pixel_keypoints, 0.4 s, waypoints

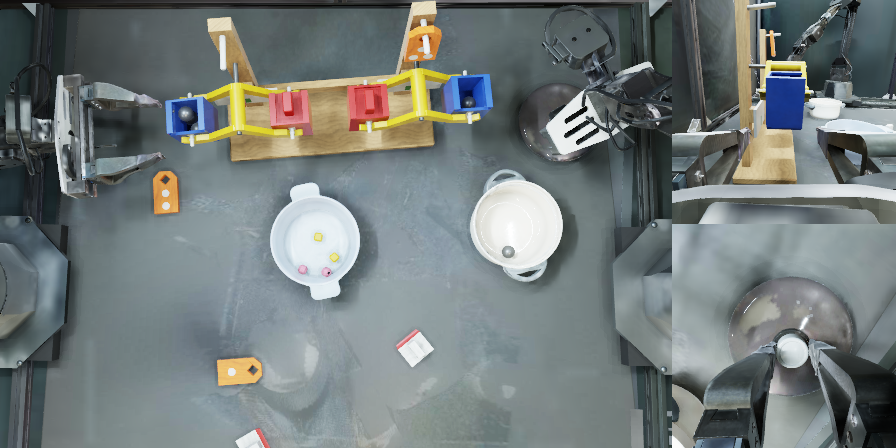R 317 -145 841, -12 -12 99, 85 -52 4, 25. L -229 -117 765, 99 -9 -5, 9 99 -14, 59. Camera 857, -1 -12 -99

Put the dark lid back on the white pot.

R785367401713394411726383414 L227376500320409500318314500
